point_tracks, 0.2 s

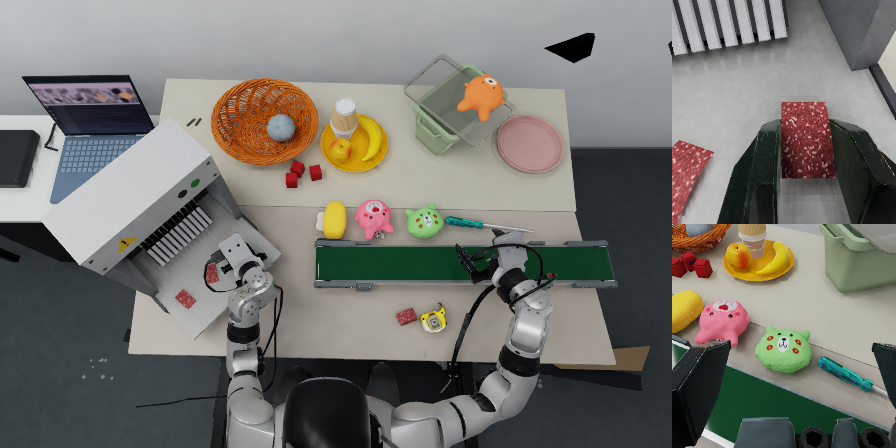R 289 34 852, -34 -63 70, 93 -35 14, 82. L -236 52 970, -51 -46 73, 81 -53 23, 26. Camera 1034, 0 -36 -93
0: (515.6, 283.6, 0.768)
1: (455.6, 249.6, 0.845)
2: (499.7, 231.9, 0.859)
10: (252.7, 275.0, 0.882)
11: (242.5, 241.2, 0.975)
12: (225.3, 251.9, 0.964)

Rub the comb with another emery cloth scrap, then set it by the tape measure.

0: (515.6, 283.6, 0.768)
1: (455.6, 249.6, 0.844)
2: (499.6, 231.9, 0.859)
10: (252.6, 274.1, 0.879)
11: (237.7, 242.6, 0.968)
12: (230.2, 247.3, 0.963)
